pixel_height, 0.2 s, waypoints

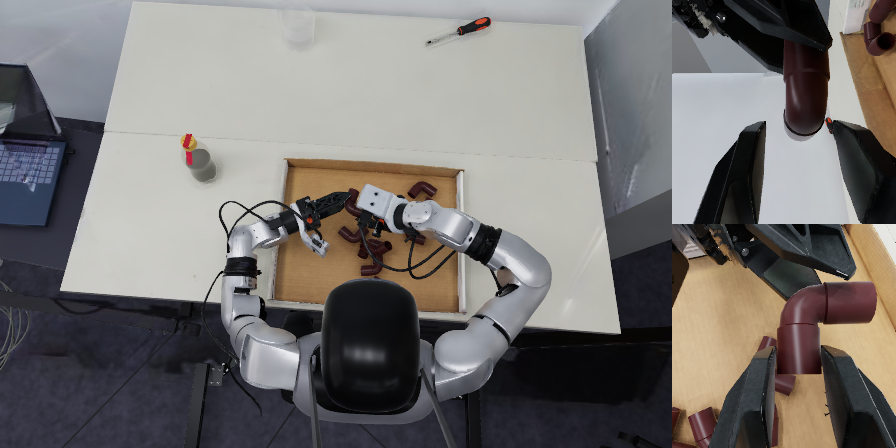R 68 884 318, -64 71 30, 35 -8 93, 22. L 31 879 346, 92 -3 39, -1 100 10, 37. Camera 1003, 2 95 32, 100 -2 0

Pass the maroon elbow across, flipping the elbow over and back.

R363213120500500500488 L351196122499499501498
